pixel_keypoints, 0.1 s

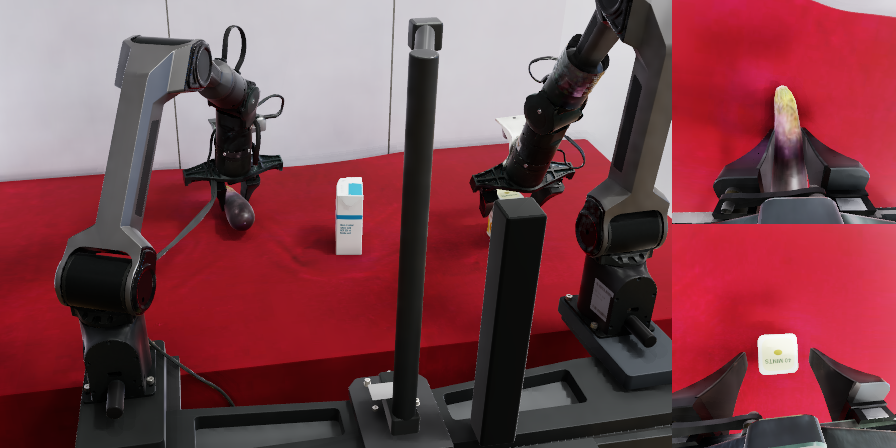R 278 -32 1353, -10 58 81, 97 -13 22, 81. L -176 -41 1446, -9 70 71, 94 -17 29, 30. Camera 711, 0 -87 -50

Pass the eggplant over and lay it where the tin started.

R689404512641481511695470510 L398386502410461502386467503
